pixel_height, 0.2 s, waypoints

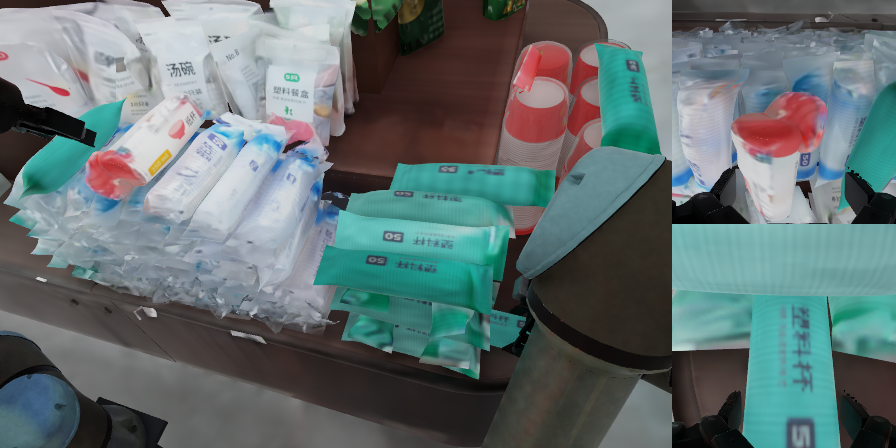R 206 931 435, -42 89 16, 36 0 93, 81. L -506 428 591, 15 87 47, -95 -2 33, 88. Camera 965, -13 77 63, 99 17 0

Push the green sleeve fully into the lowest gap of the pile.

R520334034501500504499
